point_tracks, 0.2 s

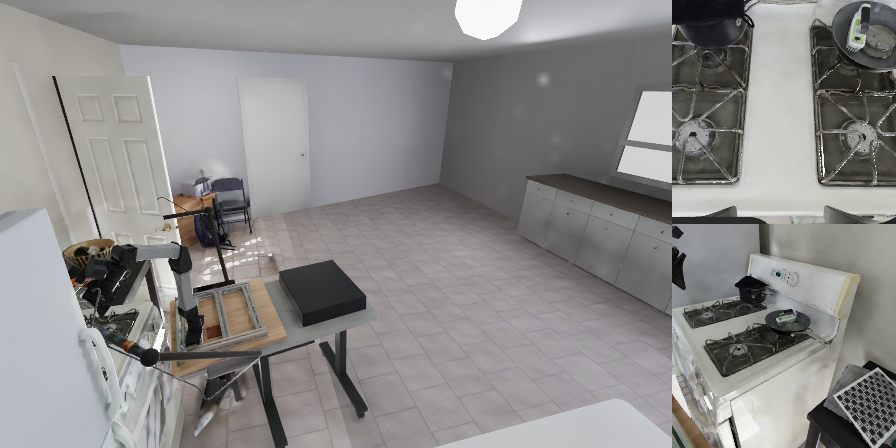R -915 337 1324, -61 78 16, -25 -38 89, 74. Camera 1047, 0 -93 -38
0: (121.5, 286.3, 1.305)
1: (101.7, 316.1, 1.282)
2: (110.3, 301.8, 1.365)

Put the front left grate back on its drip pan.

done
